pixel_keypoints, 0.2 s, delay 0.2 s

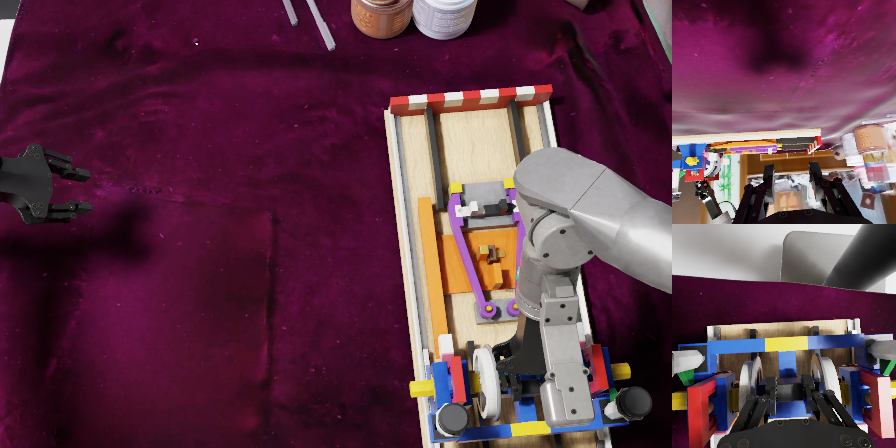R 216 184 985, 4 74 67, -100 8 -3, 24. L -299 -38 1034, 70 11 70, -16 -94 31, 33. Camera 1113, 0 -32 -95

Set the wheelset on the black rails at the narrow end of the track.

R705636500719740500666748499 L148427500244418501248486499
